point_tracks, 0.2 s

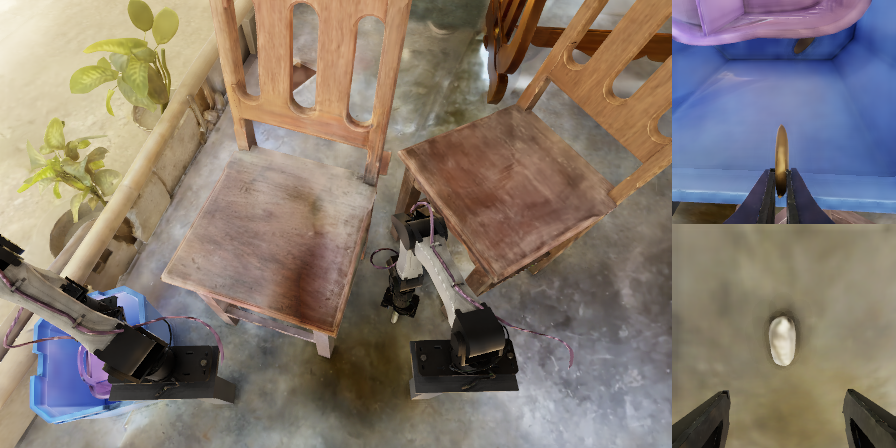R 207 285 1309, 2 54 84, 92 31 -22, 59. L -576 277 1059, 11 49 86, -27 -82 50, 5. Camera 1367, 0 -47 -88
0: (402.6, 295.4, 1.209)
1: (386.8, 305.1, 1.318)
2: (409.4, 313.6, 1.301)
10: (94.6, 313.4, 0.955)
11: (123.0, 322.0, 1.065)
12: (122.9, 330.9, 1.052)

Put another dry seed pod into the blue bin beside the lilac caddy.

0: (402.6, 295.4, 1.209)
1: (386.7, 305.1, 1.318)
2: (409.5, 313.6, 1.301)
10: (101.6, 316.7, 0.992)
11: (128.7, 324.7, 1.102)
12: (128.7, 331.8, 1.091)
